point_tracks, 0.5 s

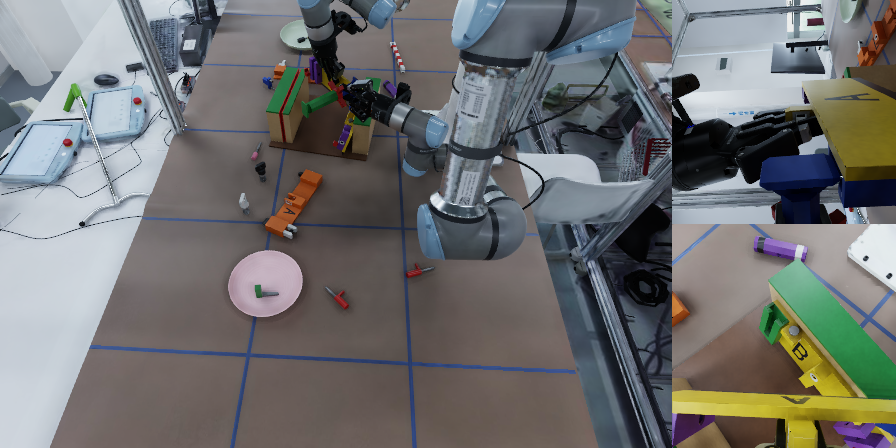R -8 -457 1306, 21 43 88, 61 65 -46, 21. L 23 -389 1219, -82 -47 32, -3 60 80, 26. Camera 1026, 0 -58 -82
0: (324.6, 48.2, 1.200)
1: (329.4, 75.6, 1.315)
2: (337.4, 81.9, 1.297)
10: (378.7, 107.2, 1.181)
11: (343.4, 98.1, 1.238)
12: (344.2, 84.7, 1.201)

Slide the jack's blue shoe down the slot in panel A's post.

0: (324.6, 48.2, 1.200)
1: (331.5, 77.2, 1.310)
2: (335.4, 80.4, 1.301)
10: (378.9, 105.5, 1.174)
11: (343.7, 93.7, 1.223)
12: (343.9, 87.6, 1.206)
